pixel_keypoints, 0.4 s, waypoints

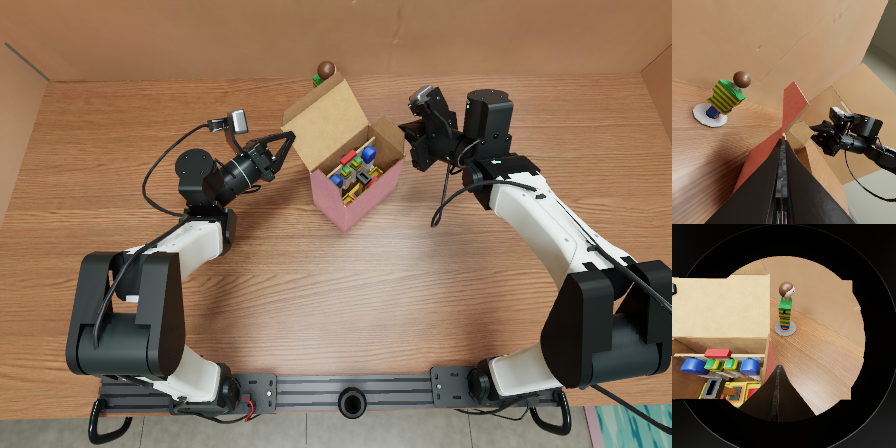R 130 -181 708, -60 -43 68, 73 -64 24, 0. L -88 -160 678, 73 -64 24, 46 21 -86, 3. Camera 784, 0 -35 -94

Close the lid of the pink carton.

R607397459552372462559362463 L402430500454371503451371496
